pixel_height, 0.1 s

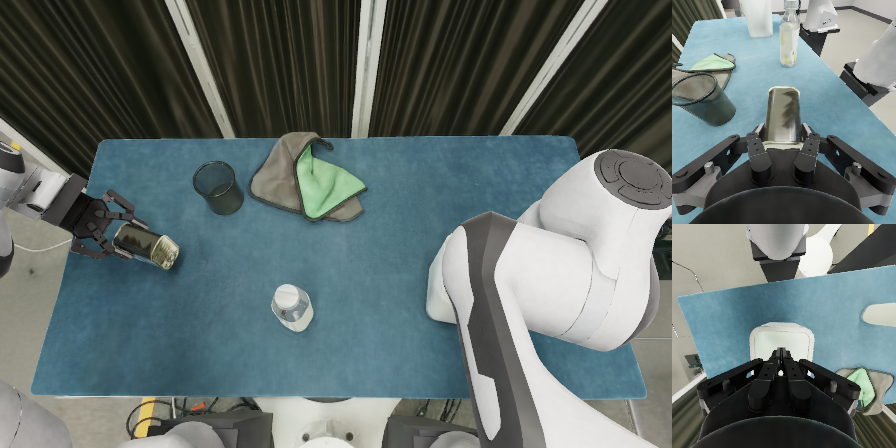R 257 635 173, -1 100 -1, -99 0 16, 1. L -414 767 292, 67 70 -24, -33 -1 -95, 55. Camera 869, 0 92 39, 100 0 0

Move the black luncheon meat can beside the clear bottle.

R497280234500500500499 L126239128501501503460
